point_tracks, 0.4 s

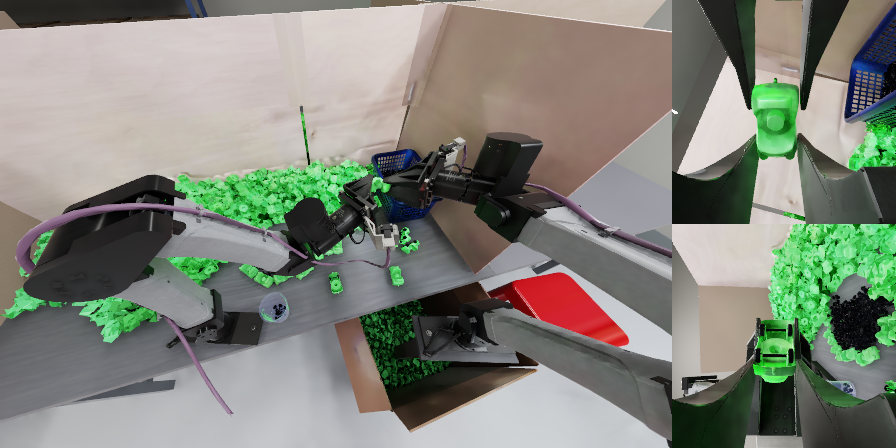R 124 -90 430, -80 -32 50, 25 58 77, 31. L 83 -95 447, 77 -61 19, 26 57 78, 30. Camera 569, -2 -61 -79
0: (447.8, 197.9, 0.370)
1: (389.7, 176.0, 0.410)
2: (390.4, 192.7, 0.450)
10: (332.0, 214.4, 0.424)
11: (372.1, 191.5, 0.467)
12: (369.7, 176.0, 0.428)

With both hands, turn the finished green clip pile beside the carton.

0: (451.3, 191.2, 0.365)
1: (391.4, 173.3, 0.411)
2: (391.2, 190.6, 0.441)
10: (329.7, 213.0, 0.389)
11: (371.0, 185.8, 0.429)
12: (369.5, 178.3, 0.416)
